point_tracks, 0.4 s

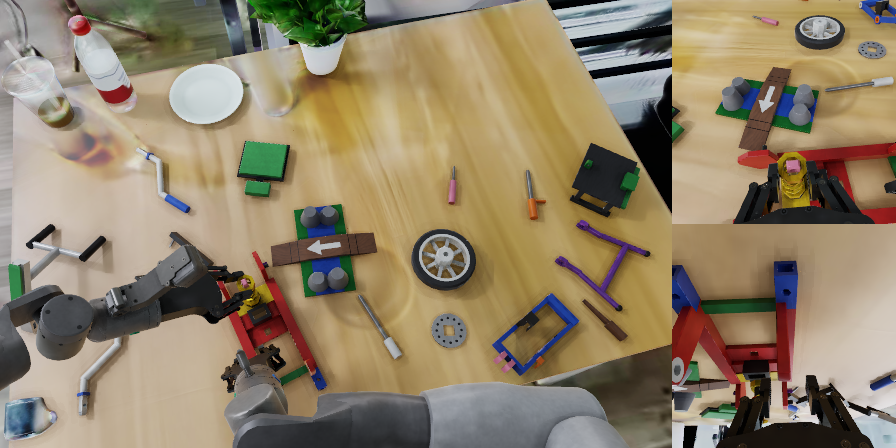R -130 206 800, -23 -3 97, -89 42 -19, 33. L -149 97 821, 76 -13 64, 45 81 -37, 27. Camera 878, 0 -43 -90
0: (257.4, 384.6, 0.683)
1: (266.8, 350.6, 0.805)
2: (235.1, 366.8, 0.795)
10: (166.7, 303.4, 0.745)
11: (246.5, 298.5, 0.812)
12: (235.0, 273.2, 0.830)

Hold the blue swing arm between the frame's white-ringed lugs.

0: (257.3, 384.5, 0.683)
1: (267.0, 350.4, 0.805)
2: (234.8, 366.9, 0.795)
10: (166.8, 303.8, 0.745)
11: (248.8, 304.0, 0.809)
12: (232.9, 268.8, 0.833)
